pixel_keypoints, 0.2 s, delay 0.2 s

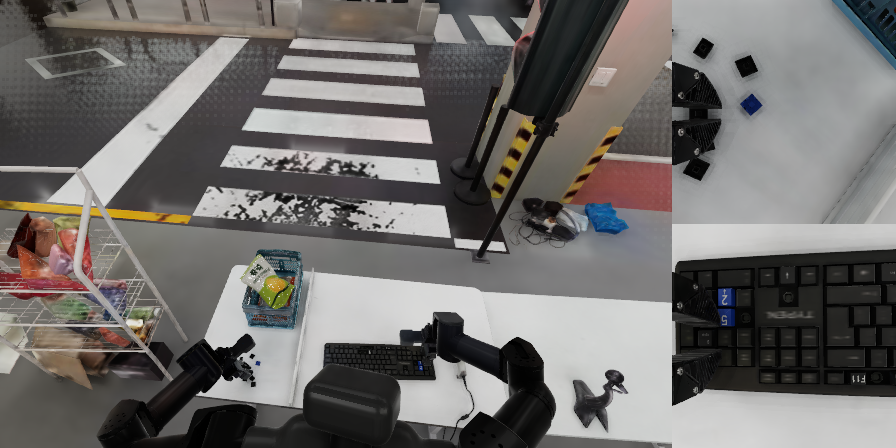R 349 525 1306, -2 66 75, 2 -75 66, 21. L -339 565 1270, 26 50 82, 61 58 -54, 9. Camera 1332, 2 -69 -72

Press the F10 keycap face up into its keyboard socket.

R596679498588702503588693494 L396712500413721502412716498
